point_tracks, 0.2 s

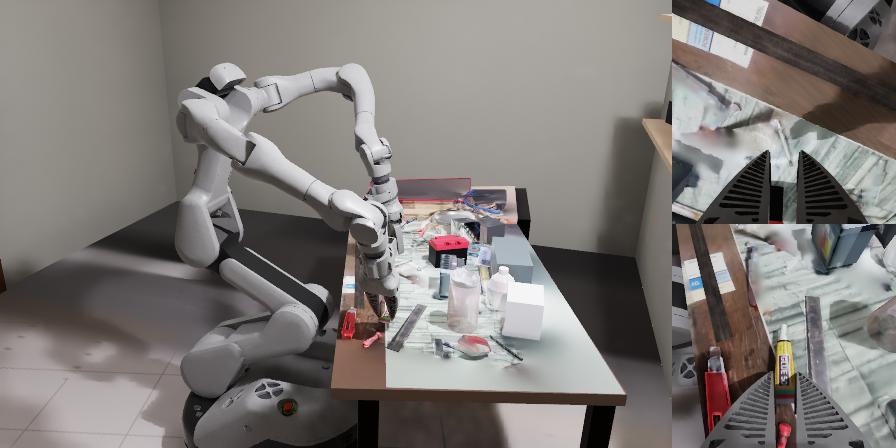R 133 237 1604, 17 73 67, 91 14 -38, 26. L 200 77 1980, 25 88 41, -35 -31 88, 36. Camera 815, 0 -94 -34
0: (380.8, 283.7, 1.524)
1: (378.1, 312.1, 1.613)
2: (394.4, 315.4, 1.596)
10: (389.4, 215.0, 1.931)
11: (393.6, 244.6, 2.005)
12: (401.2, 250.5, 1.955)

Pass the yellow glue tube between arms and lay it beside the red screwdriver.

0: (381.6, 286.3, 1.526)
1: (383.4, 315.0, 1.611)
2: (390.6, 316.5, 1.604)
10: (390.5, 217.7, 1.929)
11: (393.0, 247.0, 2.005)
12: (402.3, 252.7, 1.959)
